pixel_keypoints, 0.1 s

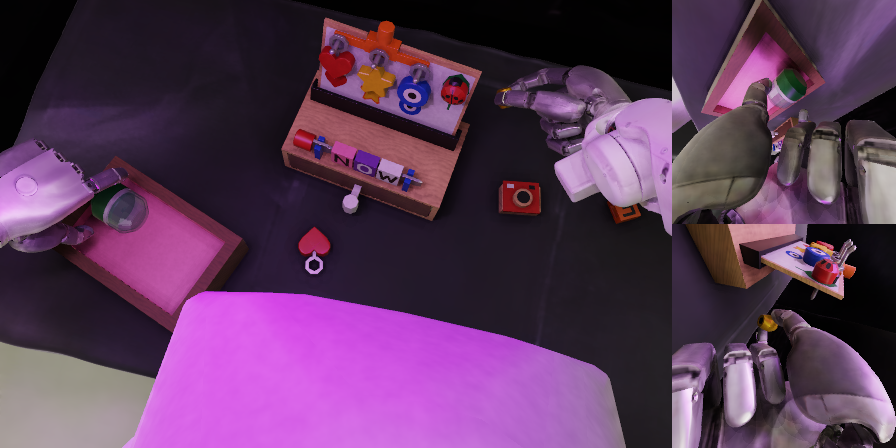R 221 -166 761, -80 -10 58, -58 34 -74, 19, tips -46 -82 197, -43 -108 196, -26 -77 97, -6 -78 92, 12 -86 82. L -300 -27 725, 1 -1 100, 51 -86 -1, 64, tips -55 60 197, -54 138 198, -27 81 94, -5 83 90, 13 89 80. Camera 794, 0 -28 -96

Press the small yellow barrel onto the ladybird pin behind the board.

R761317525666310504661309520 L211463500278422500242514500t500500500i500500500m500500500
